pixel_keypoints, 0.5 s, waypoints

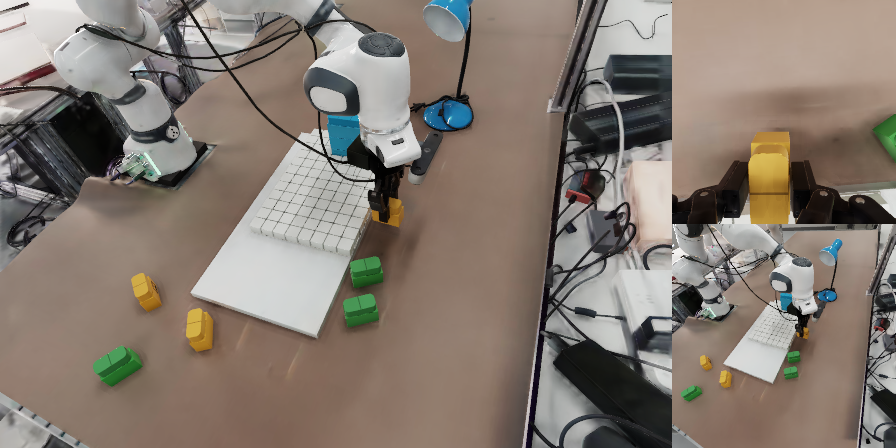R 115 -35 871, 13 65 75, -45 71 -54, 30. Camera 722, -12 -65 -75

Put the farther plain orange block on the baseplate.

R513367518520428508516437527
